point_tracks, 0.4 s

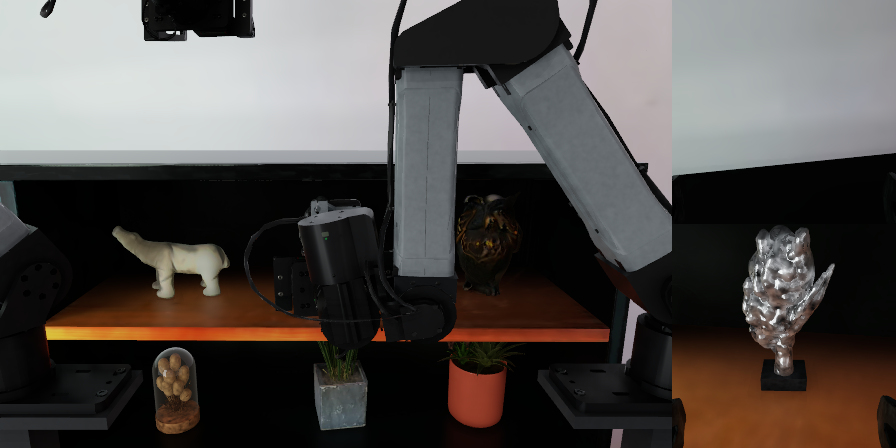R -9 58 643, -12 -17 98, 99 -4 11, 97. L -169 -271 679, 13 0 99, 99 1 -13, 98. Camera 494, 0 -98 -22
0: (341.0, 297.1, 0.526)
1: (284.8, 270.4, 0.636)
2: (372.8, 265.9, 0.650)
10: (175.7, -10.6, 0.560)
11: (255.9, 28.5, 0.671)
12: (175.4, 32.1, 0.687)

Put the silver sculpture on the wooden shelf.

0: (340.6, 299.1, 0.526)
1: (286.6, 271.6, 0.639)
2: (375.1, 267.6, 0.649)
10: (175.7, -10.9, 0.560)
11: (256.0, 28.3, 0.671)
12: (175.4, 31.9, 0.687)
